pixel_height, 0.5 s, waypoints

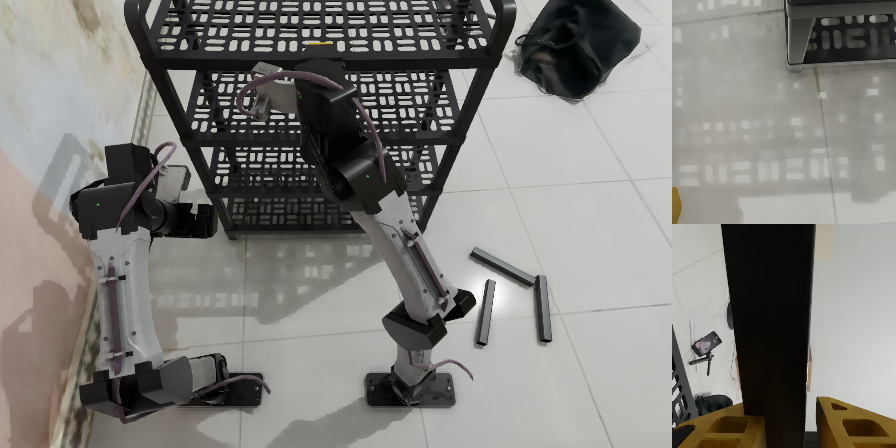R -18 369 514, -3 1 100, -1 -100 1, 18. L -293 640 385, 1 89 45, 100 1 -3, 94. Camera 940, 1 86 51, 100 -2 0

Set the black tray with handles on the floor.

R325045601507500503482 L182221300
